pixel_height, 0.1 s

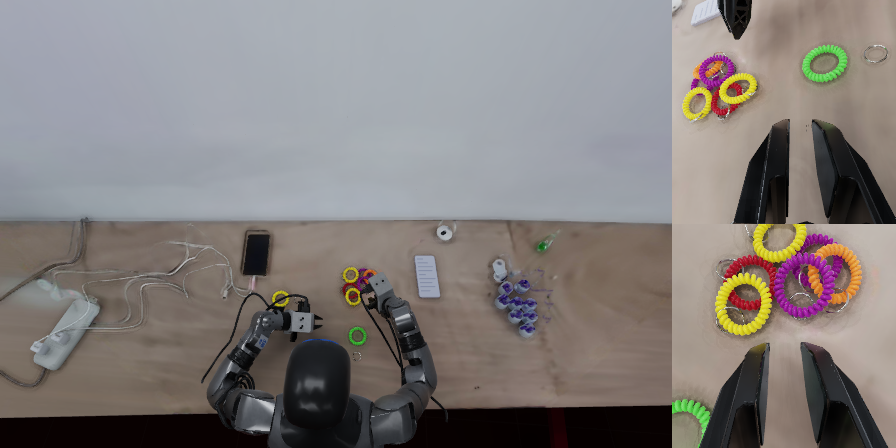R 134 1149 442, -33 78 52, 86 3 50, 19. L -26 1122 359, 82 56 16, -5 34 -94, 14. Camera 1211, 2 85 52, 100 -2 0

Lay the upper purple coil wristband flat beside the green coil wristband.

R377290065498524497501 L307310112481490485500
